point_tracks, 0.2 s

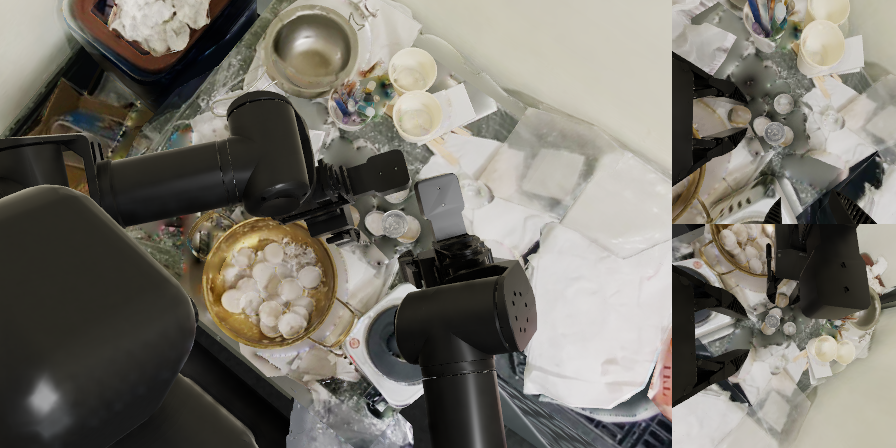R 132 39 1275, -10 -14 99, 96 -28 6, 56. L 14 -9 1367, 24 15 96, 25 95 -21, 42. Camera 1351, 0 -21 -98
0: (454.1, 269.0, 1.157)
1: (407.1, 260.8, 1.273)
2: (461.0, 244.6, 1.277)
10: (324.8, 203.8, 1.251)
11: (351.2, 238.0, 1.360)
12: (340.3, 197.6, 1.373)

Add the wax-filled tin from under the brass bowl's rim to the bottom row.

0: (454.2, 269.2, 1.157)
1: (406.8, 261.1, 1.273)
2: (461.4, 244.7, 1.277)
10: (324.2, 201.7, 1.237)
11: (352.7, 241.4, 1.344)
12: (338.9, 190.2, 1.360)
